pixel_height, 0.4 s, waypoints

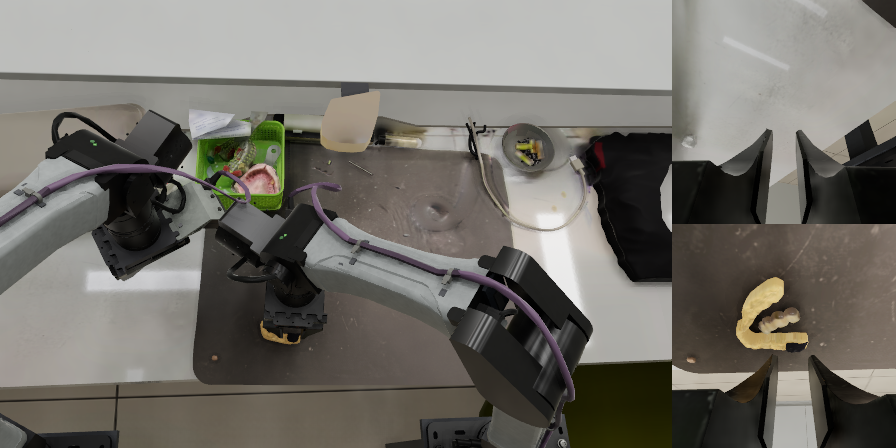R 19 813 168, 0 100 -1, 100 0 -5, 25. L -206 768 239, 0 100 -1, 51 -1 -86, 19. Camera 853, 9 92 37, 100 -10 0

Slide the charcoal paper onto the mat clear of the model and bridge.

R293330032499499499501 L127266085500500500499
